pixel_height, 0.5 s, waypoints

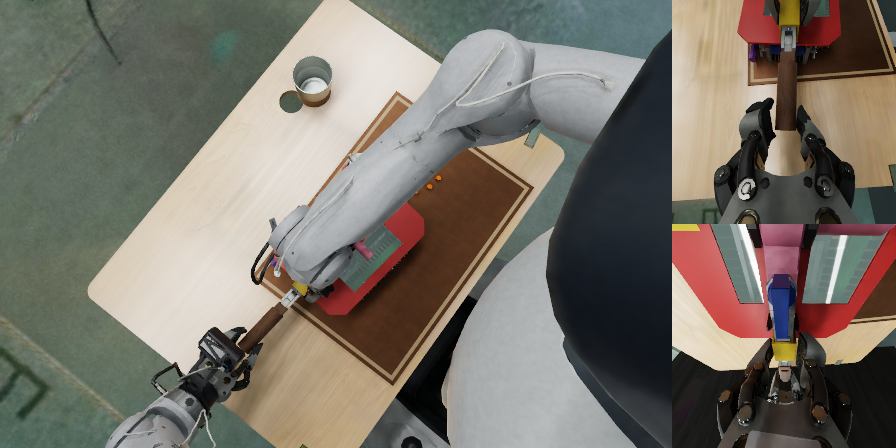R -49 1019 78, -6 99 -10, 73 -2 -68, 32. L -154 1029 -30, 52 56 65, 77 2 -64, 28. Camera 1109, 0 98 17, 100 0 0

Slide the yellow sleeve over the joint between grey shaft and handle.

R299289092500500501494 L248342080500500500472
